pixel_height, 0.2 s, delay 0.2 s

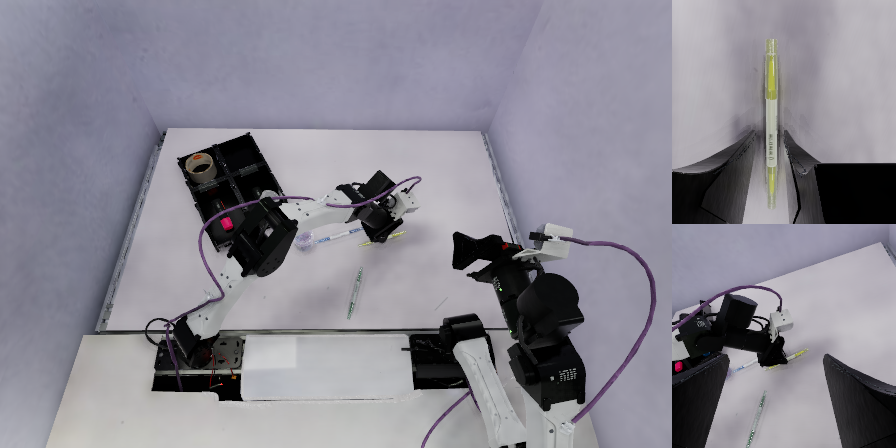R 281 605 325, -7 9 99, 93 38 3, 82. L 154 922 505, 58 81 12, 33 -10 -94, 23. Camera 942, 2 86 51, 100 -2 0

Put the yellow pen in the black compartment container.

R478239336500500500500 L382238003500500500494
